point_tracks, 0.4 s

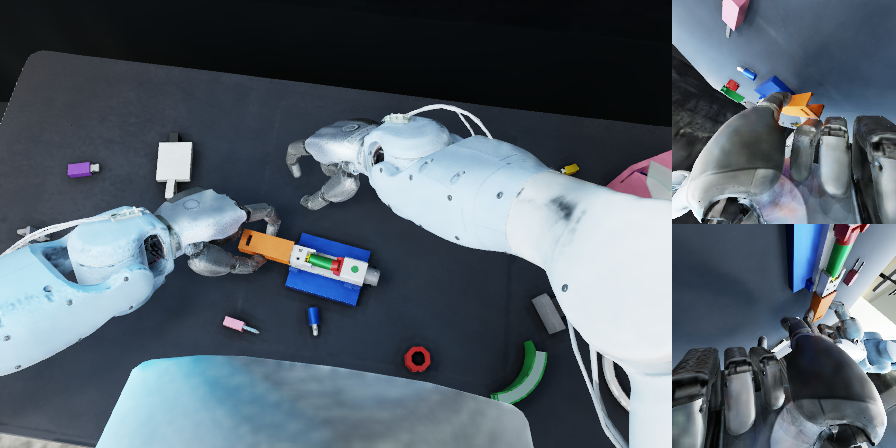R -47 -56 787, -40 47 79, 24 88 -41, 39, tips -56 -69 199, -52 -115 199, -27 -76 98, -7 -80 92, 11 -87 83. L -104 33 765, 49 39 78, 25 -92 30, 27, tips -47 79 196, -47 116 197, -22 76 100, -3 78 94, 16 85 83. Camera 773, 0 -33 -94
0: (336.7, 137.9, 0.693)
1: (300.2, 169.9, 0.799)
2: (308.8, 203.4, 0.776)
3: (-0.056, -0.069, 0.199)
4: (-0.052, -0.115, 0.199)
5: (-0.027, -0.076, 0.098)
6: (-0.007, -0.080, 0.092)
7: (0.011, -0.087, 0.083)
10: (207.3, 213.1, 0.672)
11: (268.5, 231.6, 0.772)
12: (259.2, 262.0, 0.758)
13: (-0.047, 0.079, 0.196)
14: (-0.047, 0.116, 0.197)
15: (-0.022, 0.076, 0.100)
16: (-0.003, 0.078, 0.094)
17: (0.016, 0.085, 0.083)

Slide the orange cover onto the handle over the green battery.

0: (336.7, 138.0, 0.693)
1: (300.1, 169.1, 0.800)
2: (309.0, 204.3, 0.775)
4: (-0.052, -0.114, 0.199)
10: (213.1, 214.8, 0.671)
11: (271.0, 241.9, 0.767)
12: (267.1, 254.8, 0.761)
